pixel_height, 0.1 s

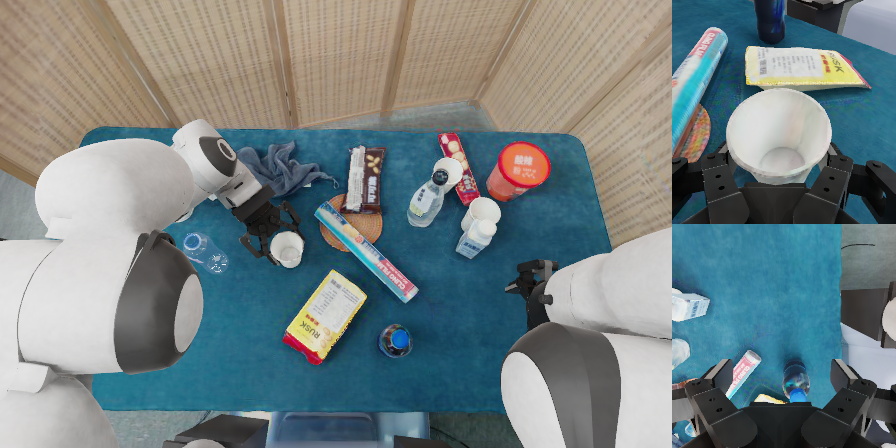R 265 544 55, -1 100 0, -11 0 -99, 85. L -105 798 241, 57 58 -59, -72 1 -69, 65. Camera 849, 1 93 36, 100 -1 0

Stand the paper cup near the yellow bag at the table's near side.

L284244097499500501501
